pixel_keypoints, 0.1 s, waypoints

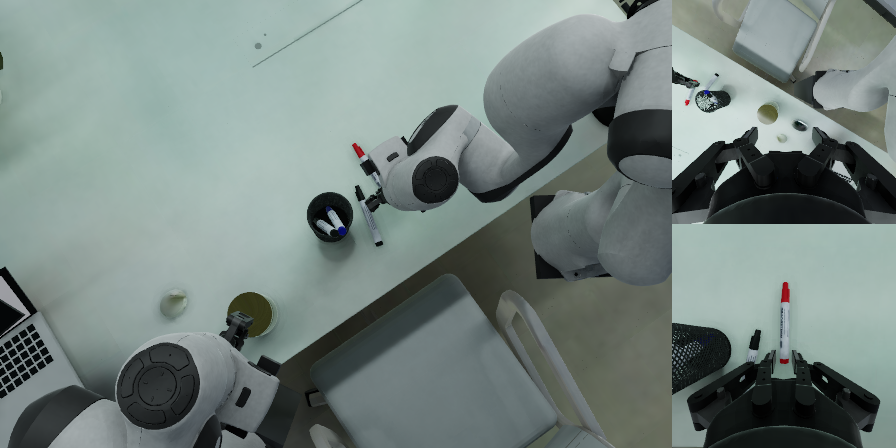R 106 -68 1159, -12 -1 99, 83 -55 10, 26. L -156 197 802, -2 18 98, -44 88 -17, 85. Camera 1159, 1 -16 -99

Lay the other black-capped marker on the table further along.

R566446498543457498559442498 L375716500
